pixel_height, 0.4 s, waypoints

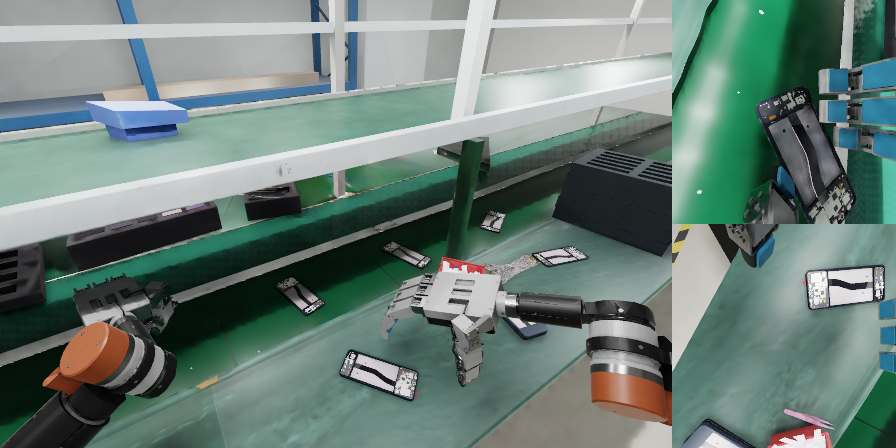R 200 547 398, 25 97 -8, 39 -17 -90, 141, tips -101 -33 150, -162 -198 128, -135 -219 125, -105 -237 123. L -454 569 494, -14 99 -3, -96 -13 24, 47, tips -100 58 140, -114 138 143, -71 128 132, -42 139 125. Base. Camera 649, -1 52 85, 100 2 0

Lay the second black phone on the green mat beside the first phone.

R444354102500500500499t500500500i500500500r500500500 L219326080505562500498t499500500i500500500m500500500r500500500
